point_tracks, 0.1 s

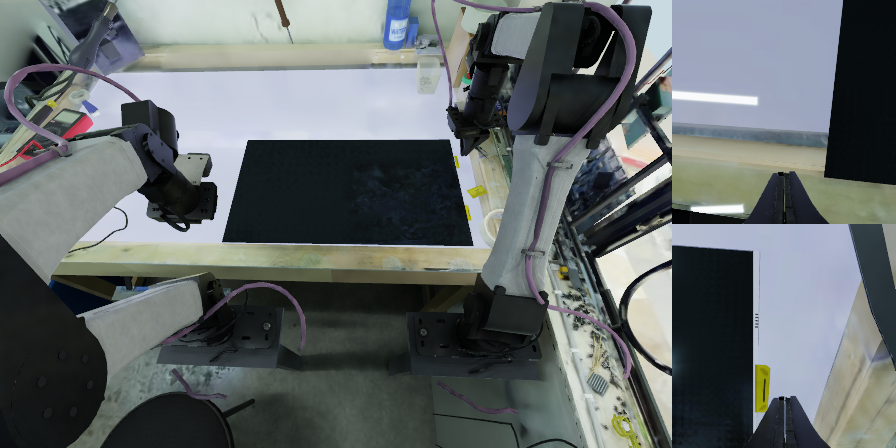R 304 -173 681, 9 61 79, 99 -10 -3, 0. L -266 -19 563, -11 26 96, 99 3 11, 0. Camera 549, -2 -49 -87
0: (480.5, 102.8, 0.587)
1: (460.5, 151.2, 0.682)
2: (469.1, 150.3, 0.681)
10: (173.0, 192.1, 0.447)
11: (204.9, 214.6, 0.564)
12: (194.1, 214.3, 0.561)

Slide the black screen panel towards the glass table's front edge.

0: (471.9, 90.0, 0.562)
1: (453.2, 140.6, 0.660)
2: (461.5, 138.5, 0.661)
10: (150.8, 177.0, 0.416)
11: (200.9, 205.3, 0.534)
12: (165.7, 203.5, 0.528)
